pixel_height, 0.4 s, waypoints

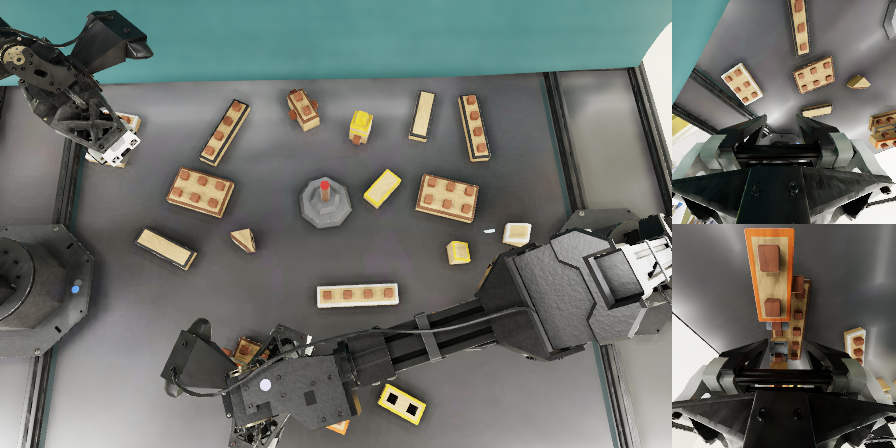R -69 657 -33, 3 100 0, 36 -1 93, 60. L -314 558 292, 0 100 2, 78 1 -63, 50. Camera 704, 1 96 29, 100 -1 0

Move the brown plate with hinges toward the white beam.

R278380047499501503501 L109142146500500500501
